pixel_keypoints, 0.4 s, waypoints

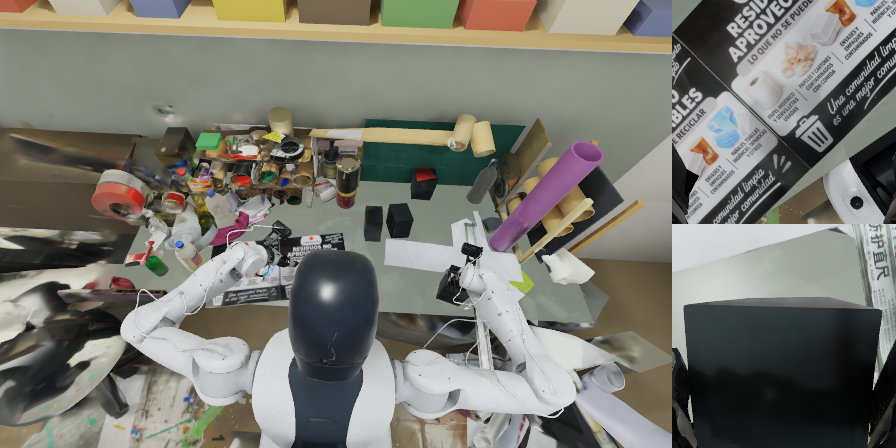R 487 205 1217, 16 10 98, 93 31 -19, 111. L -195 115 1190, 37 3 93, 79 52 -33, 119. Camera 1281, 1 -54 -84

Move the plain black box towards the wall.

R635528566614526554636530569 L431548500464561499435529502
